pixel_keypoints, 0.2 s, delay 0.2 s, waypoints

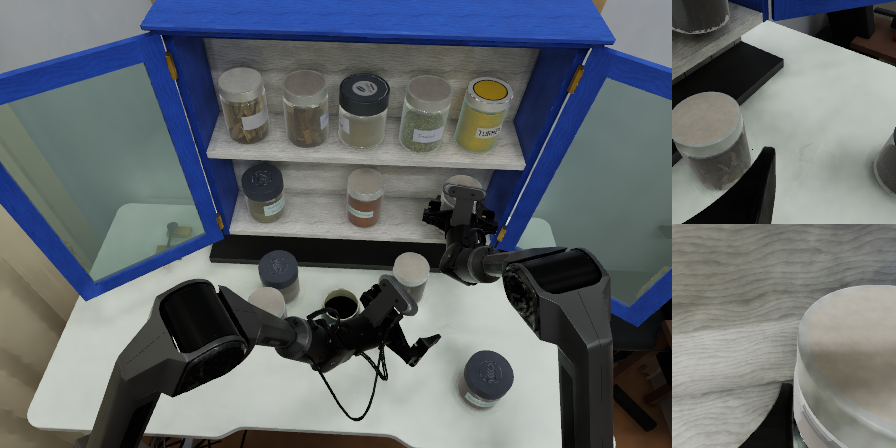R 260 -42 972, 20 -50 84, 97 19 -12, 80. L 145 170 838, 78 -8 63, 51 65 -55, 99. Camera 965, 0 -62 -79

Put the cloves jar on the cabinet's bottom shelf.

R622510525601464524641475525 L544690499613713490574628496
